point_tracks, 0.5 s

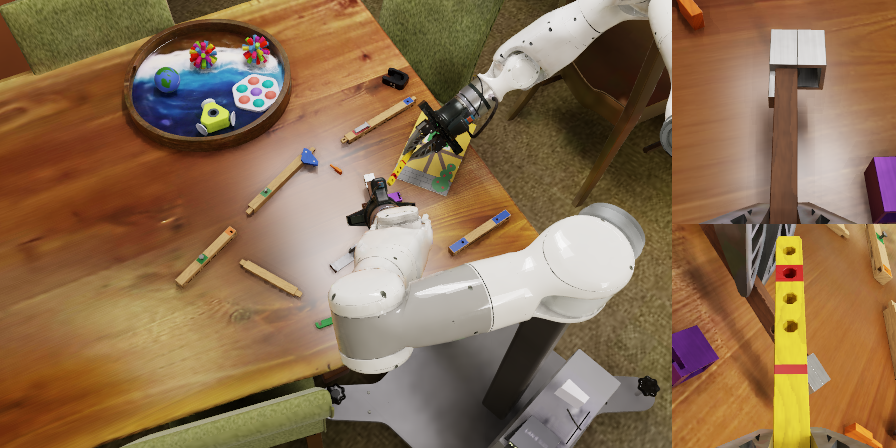R 166 -158 1396, -77 62 16, -63 -69 -35, 12. L 88 -40 1378, -10 -23 97, 98 -20 6, 9. Camera 1204, 0 -51 -86
0: (451.3, 120.1, 1.376)
1: (413.3, 159.4, 1.401)
2: (405.0, 149.2, 1.390)
10: (384.9, 218.3, 1.262)
11: (381.4, 205.1, 1.378)
12: (368.9, 207.6, 1.377)

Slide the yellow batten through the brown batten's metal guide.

0: (453.4, 119.9, 1.388)
1: (412.6, 155.3, 1.407)
2: (408.0, 148.8, 1.399)
10: (370.6, 217.5, 1.232)
11: (377.3, 206.1, 1.347)
12: (368.3, 207.4, 1.350)
